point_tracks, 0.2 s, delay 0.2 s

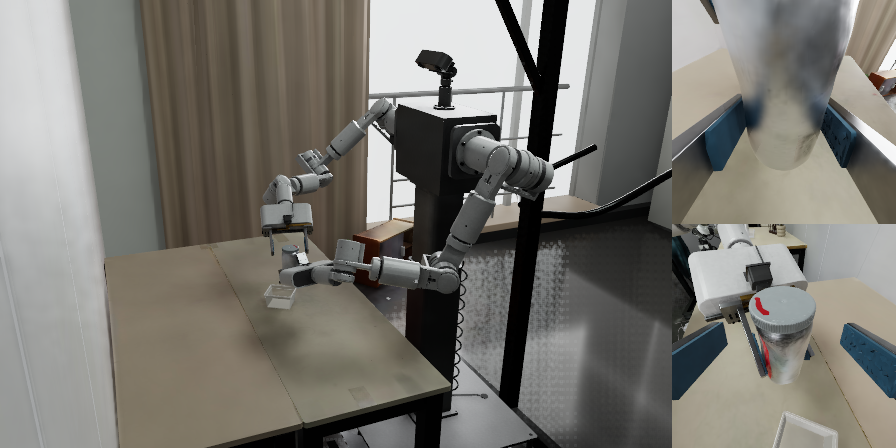R -140 78 1798, 13 70 -70, -99 5 -13, 94. L -138 142 1798, -50 1 87, 85 -18 49, 50. Camera 908, 0 -94 -34
0: (287.0, 222.1, 1.882)
1: (308.5, 248.6, 1.805)
2: (270.9, 250.8, 1.791)
10: (308.5, 273.2, 1.694)
11: (300.6, 268.4, 1.815)
12: (280.1, 273.5, 1.780)

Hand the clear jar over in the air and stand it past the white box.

10: (307.8, 266.6, 1.708)
11: (293.9, 264.0, 1.818)
12: (285.7, 266.0, 1.804)
